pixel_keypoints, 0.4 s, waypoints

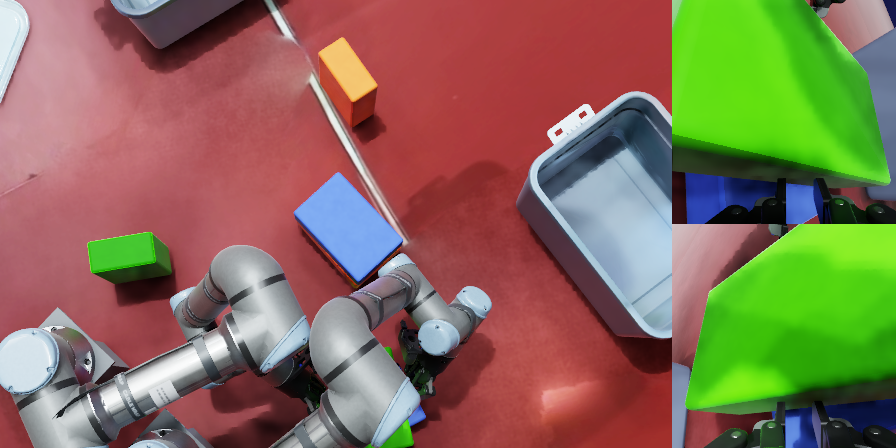R 160 387 2255, -43 72 54, -17 -65 74, 24. L -4 421 2249, 67 57 46, 15 51 -85, 24. Camera 2411, 0 -17 -99

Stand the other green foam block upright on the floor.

R595702488572764488567742488 L463736488502787487498763489
